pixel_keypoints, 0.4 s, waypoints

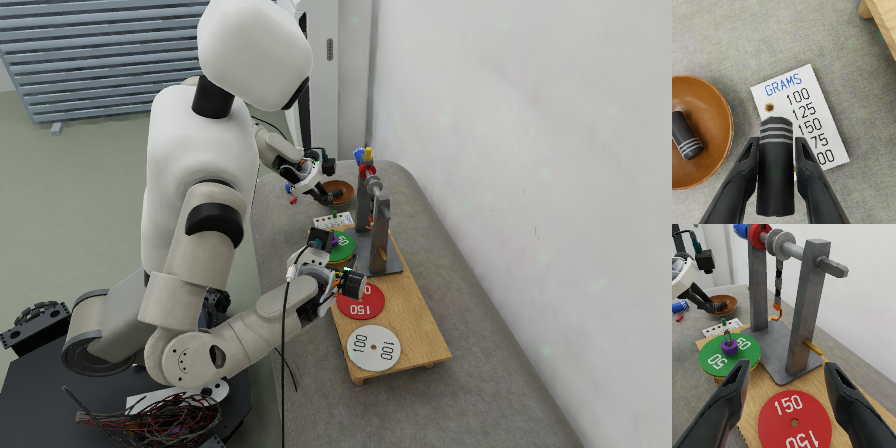R 7 53 827, 38 -44 81, 92 24 -30, 46. L -28 -65 1207, 59 57 57, -11 76 -64, 19. Camera 827, 0 -75 -66

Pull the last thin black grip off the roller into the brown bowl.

R475600501487537500520551500 L447401540473439563471431551
